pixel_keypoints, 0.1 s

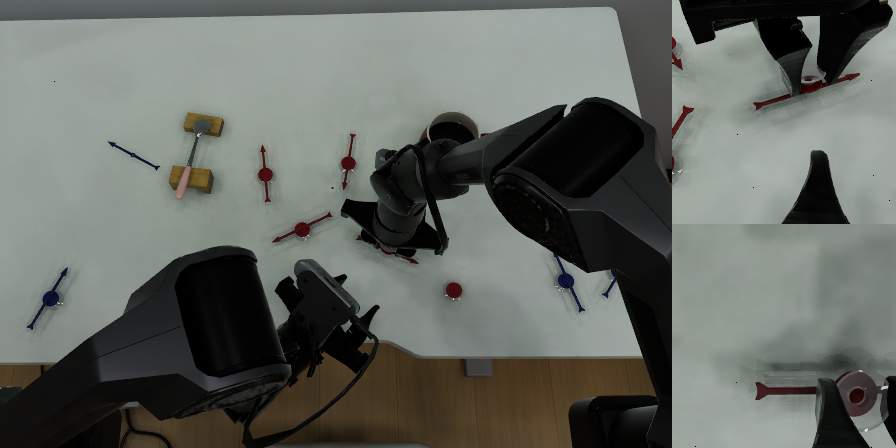R 77 28 869, 0 36 93, 92 37 -14, 25. L 24 98 801, 59 -35 73, 71 66 -25, 52. Camera 855, -1 -35 -94

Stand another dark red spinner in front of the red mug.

R568470507543530495565545496 L461677500539641499498581501
